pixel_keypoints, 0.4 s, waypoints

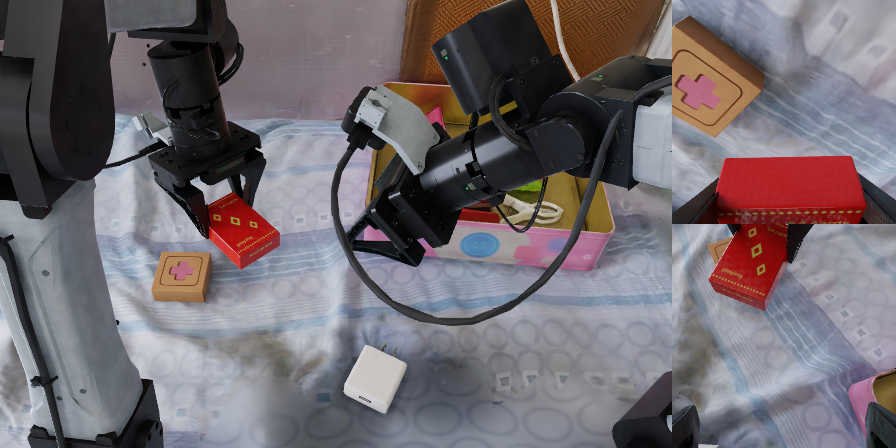R 35 -13 547, -64 27 72, 40 -68 61, 80. L -128 -10 636, 10 80 59, 73 -46 50, 54. Camera 548, 0 -67 -74

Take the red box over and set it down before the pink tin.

R635416500515536497554430502 L398335442445451465407507457
